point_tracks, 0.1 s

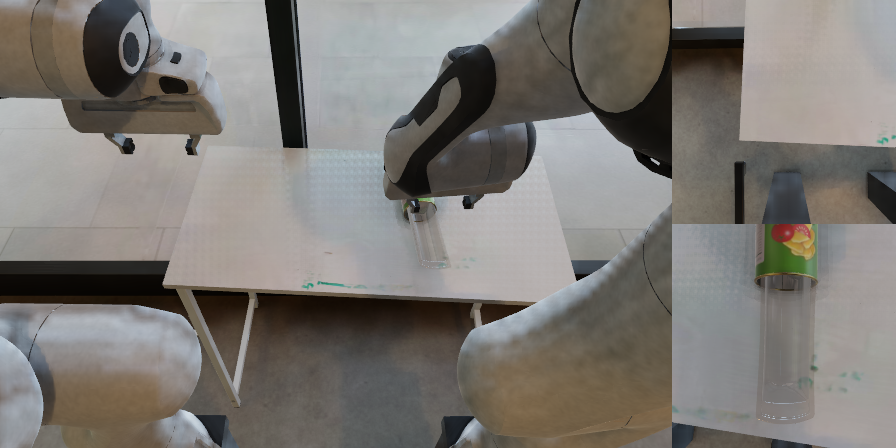R 177 -34 851, 1 63 78, 100 -7 4, 77. L -246 -109 707, 0 62 78, 100 2 -1, 78. Camera 834, -1 -63 -78
0: (453.7, 151.2, 0.757)
1: (412.9, 205.9, 0.849)
2: (470.2, 202.1, 0.853)
10: (132.5, 72.5, 0.613)
11: (194.5, 146.8, 0.706)
12: (124.7, 145.7, 0.708)

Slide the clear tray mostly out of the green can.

0: (456.2, 152.0, 0.755)
1: (415.2, 207.1, 0.846)
2: (473.0, 203.0, 0.850)
